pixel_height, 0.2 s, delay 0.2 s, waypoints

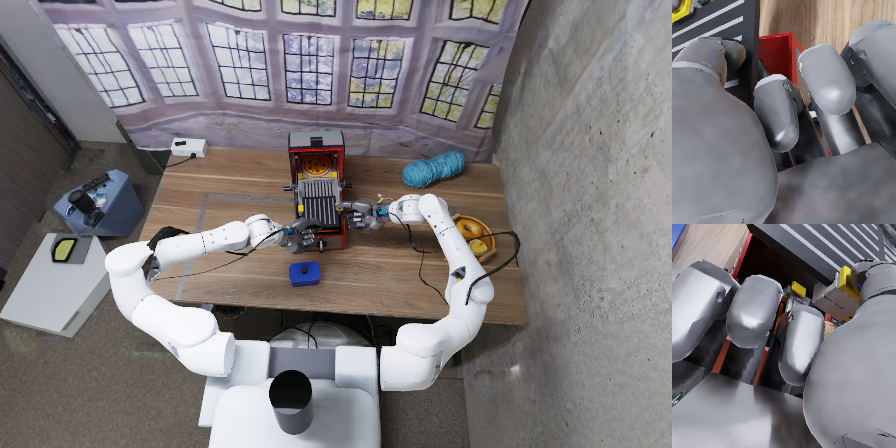R 33 1144 748, -100 0 10, 0 -100 0, 25, tips -44 -148 235, -43 -183 236, -15 -137 142, 7 -135 145, 23 -142 130. L -26 1143 686, 89 9 45, -2 99 -17, 3, tips -31 157 225, -32 170 226, -12 139 145, 10 140 147, 28 145 133. Camera 1350, 2 86 52, 100 -2 0

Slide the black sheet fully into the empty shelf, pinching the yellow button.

R339209206501499500475i500500500r500500500 L321219207500500500497t500500500i500500500m500500500
